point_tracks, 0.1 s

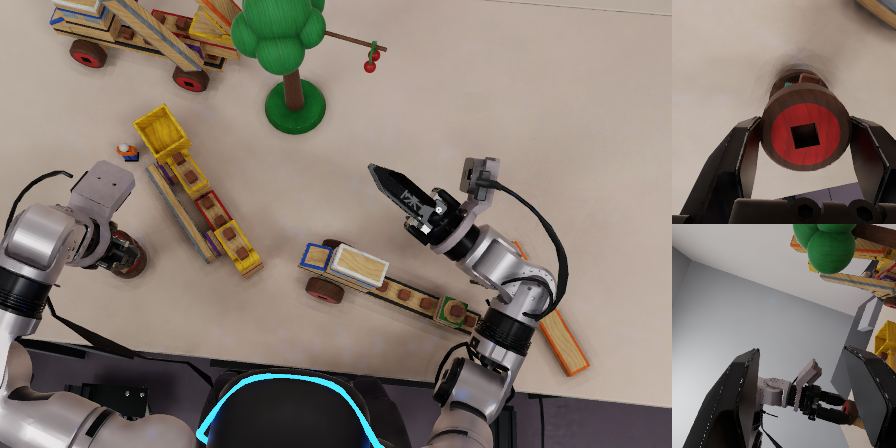R 50 -58 753, -77 -63 -13, -6 -13 99, 48. L -285 28 861, 5 11 99, 91 40 -10, 51. Camera 917, 0 -27 -96
0: (459.1, 239.4, 0.769)
1: (384.1, 174.2, 0.719)
2: (376.5, 170.9, 0.787)
10: (73.5, 236.7, 0.742)
11: (139.3, 256.9, 0.858)
12: (90.8, 234.4, 0.865)

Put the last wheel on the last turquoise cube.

0: (458.8, 239.4, 0.769)
1: (384.0, 174.2, 0.719)
2: (376.2, 171.0, 0.787)
10: (74.1, 238.7, 0.749)
11: (127.1, 252.9, 0.866)
12: (106.1, 243.5, 0.870)
